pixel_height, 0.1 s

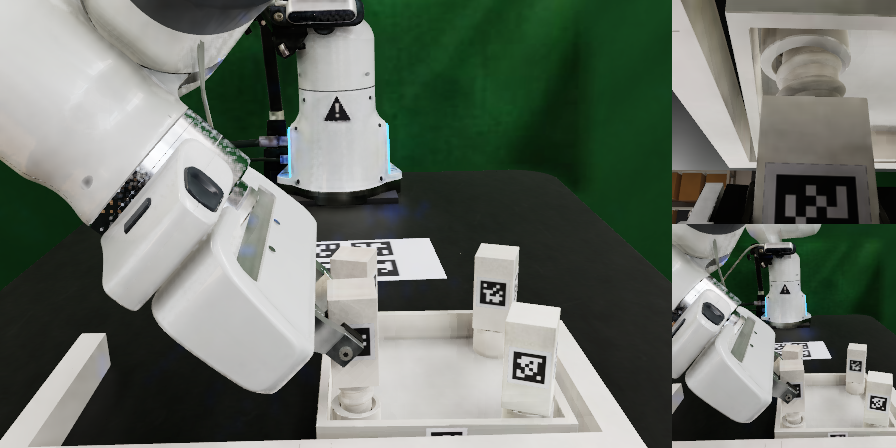R -3 195 386, 72 69 3, -2 -3 100, 30. Camera 283, -1 31 95, 100 3 0

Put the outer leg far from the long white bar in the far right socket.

R342342078499500501470
